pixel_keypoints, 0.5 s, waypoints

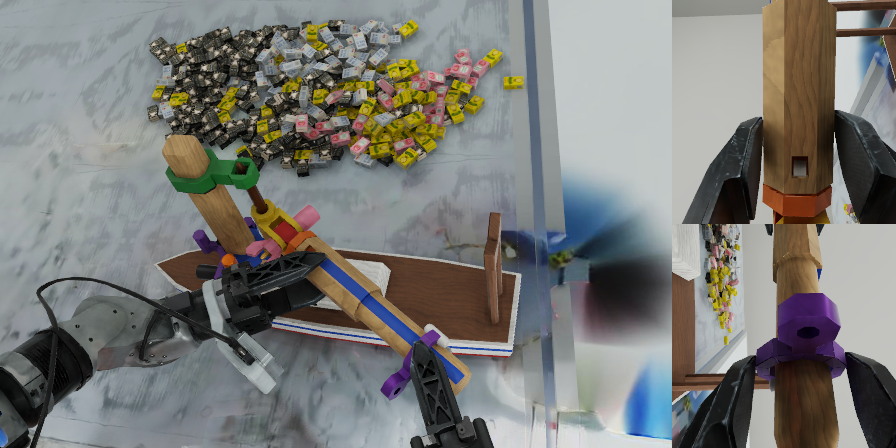R 77 120 594, -22 -81 54, -22 -50 -84, 47. L -15 46 662, 94 -34 -2, 21 52 83, 36. Camera 717, -21 -55 -81

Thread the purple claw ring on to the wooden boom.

R621882513579699481576686542 L370634500487578478483564523
